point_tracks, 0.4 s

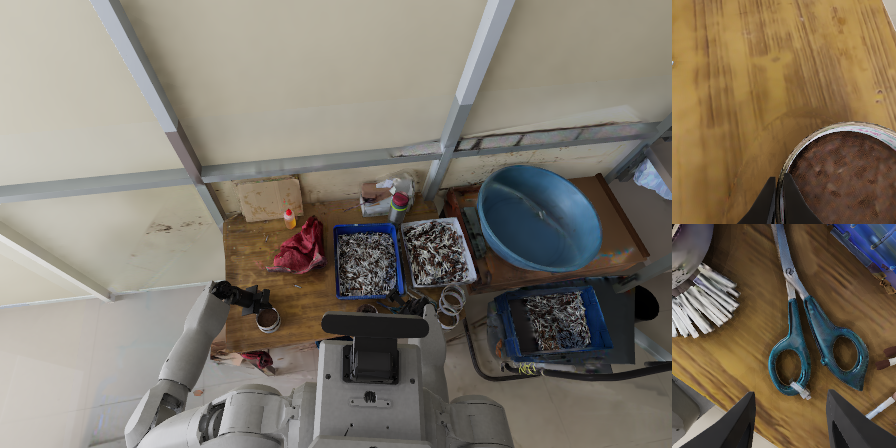R 245 340 1398, -17 33 93, 70 -62 34, 37. L -248 305 1410, 67 39 63, -5 87 -48, 5. Camera 1432, 0 -49 -87
0: (414.6, 313.2, 1.286)
1: (397.8, 322.4, 1.388)
2: (407.8, 311.3, 1.408)
10: (242.1, 298.0, 1.334)
11: (268.5, 309.8, 1.404)
12: (269.4, 303.3, 1.416)

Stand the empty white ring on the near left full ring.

0: (414.5, 313.2, 1.286)
1: (397.6, 322.5, 1.388)
2: (407.9, 311.2, 1.408)
10: (242.3, 298.1, 1.336)
11: (268.5, 311.5, 1.402)
12: (269.8, 301.8, 1.420)
